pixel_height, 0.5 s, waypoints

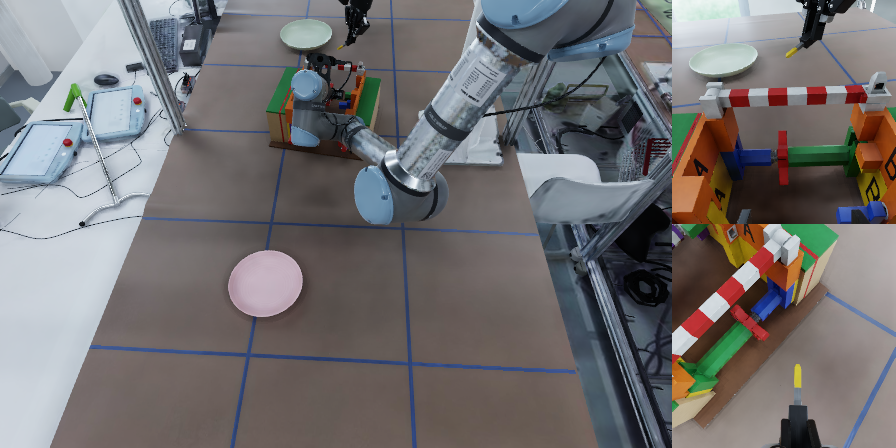R 52 815 1382, -23 97 -8, -46 -4 89, 15. L -37 861 1135, 14 65 74, 98 3 -20, 76. Camera 1026, 0 82 58, 100 0 0

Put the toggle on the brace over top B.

R358043212491457503485 L326094165500500500501
